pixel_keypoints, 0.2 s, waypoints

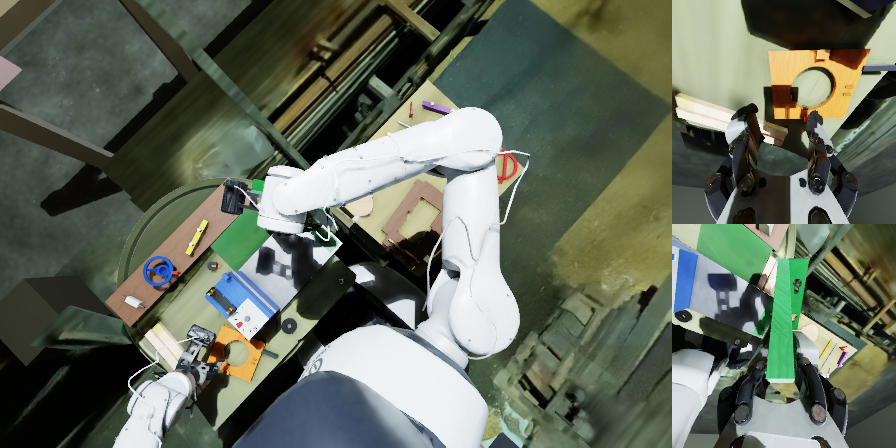R -124 -59 792, -18 -8 98, 18 -98 -5, 17. L -367 388 979, 9 -4 99, 93 36 -7, 63. Camera 1132, 0 -10 -99

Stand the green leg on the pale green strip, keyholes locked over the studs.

R449465534451474530454462532 L353729500388706500362690500
